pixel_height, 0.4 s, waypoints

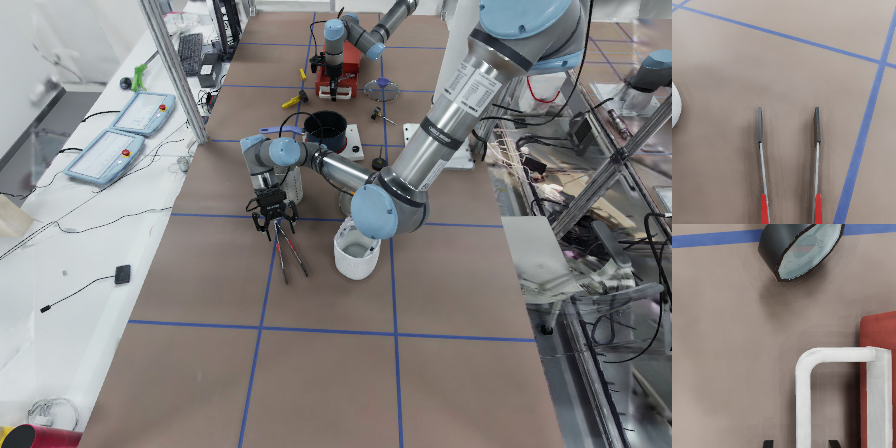R -11 975 1404, 0 100 0, 10 0 100, 40. L -181 952 619, 22 80 -56, -93 0 -37, 75. Camera 1017, 0 82 57, 100 0 0

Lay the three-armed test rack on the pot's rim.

R336083096500500500501 L282236065500500500501
